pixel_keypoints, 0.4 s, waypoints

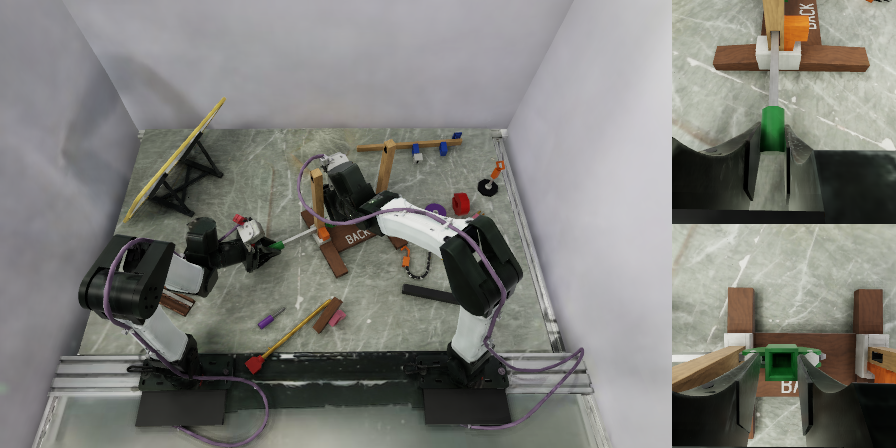R 5 -38 1028, -33 -21 92, 88 -41 22, 35. L -153 59 1020, 86 -25 45, 45 77 -45, 20. Camera 963, 1 -51 -86

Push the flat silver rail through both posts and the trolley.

R520490500494482501510471499 L397547499445533502442524494
